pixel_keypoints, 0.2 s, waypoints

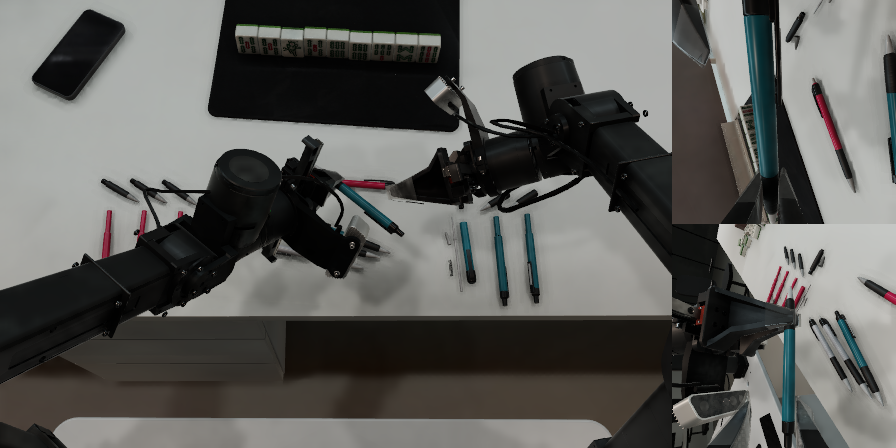R 79 -37 759, -89 23 39, 39 -5 92, 29. L -7 -50 800, 59 -35 73, -35 70 62, 10. Camera 850, 0 -37 -93

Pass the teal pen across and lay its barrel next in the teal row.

R669409505558451505573450509 L429494496496441484501423490
